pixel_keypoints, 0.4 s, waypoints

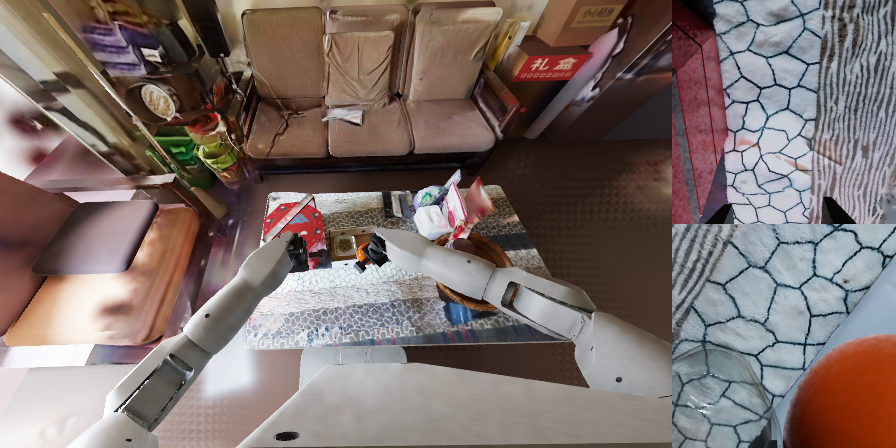R 161 161 912, 2 52 86, -63 -66 41, 5. L -134 167 824, 2 52 85, 12 85 -52, 32. Base. Camera 997, -2 -52 -86

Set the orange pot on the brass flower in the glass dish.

R522515561521536557519532551 L460546500466575496466553504 B500500500
